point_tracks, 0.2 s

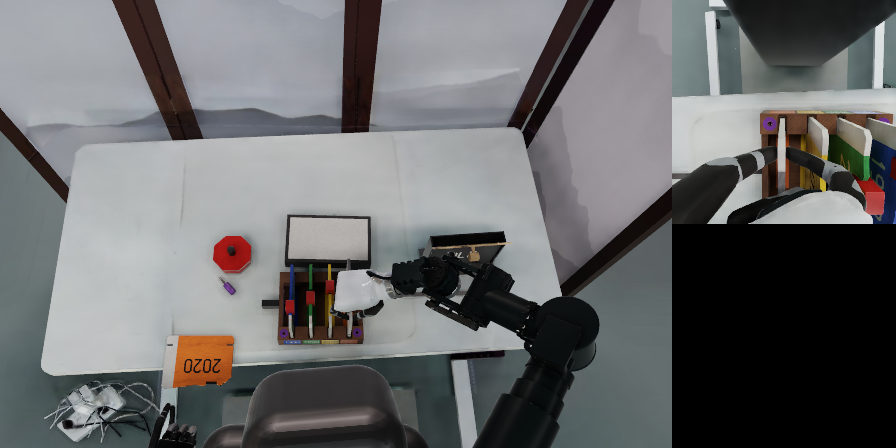R 28 193 1163, -1 64 77, -100 1 -2, 5, tips -28 137 180, -33 160 188, -34 130 137, -57 132 135, -75 133 133. L -349 385 1184, -17 -89 43, -2 43 90, 29, tips 48 127 182, 54 172 190, 48 129 136, 70 131 131, 89 132 128. Camera 1275, 2 -43 -90
0: (351.8, 285.2, 1.071)
1: (355.8, 317.6, 1.164)
2: (343.8, 317.8, 1.163)
3: (-0.028, 0.137, 0.180)
4: (-0.033, 0.160, 0.188)
5: (-0.034, 0.130, 0.137)
6: (-0.057, 0.132, 0.135)
7: (-0.075, 0.133, 0.133)
10: (172.1, 469.5, 1.133)
11: (172.1, 409.7, 1.207)
12: (166.3, 406.3, 1.162)
13: (0.048, 0.127, 0.182)
14: (0.054, 0.172, 0.190)
15: (0.048, 0.129, 0.136)
16: (0.070, 0.131, 0.131)
17: (0.089, 0.132, 0.128)

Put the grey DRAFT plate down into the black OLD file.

0: (352.9, 280.7, 1.048)
1: (355.6, 314.1, 1.141)
2: (345.7, 314.2, 1.140)
10: (171.9, 469.5, 1.133)
11: (172.2, 409.7, 1.209)
12: (165.9, 406.1, 1.160)
13: (0.048, 0.128, 0.182)
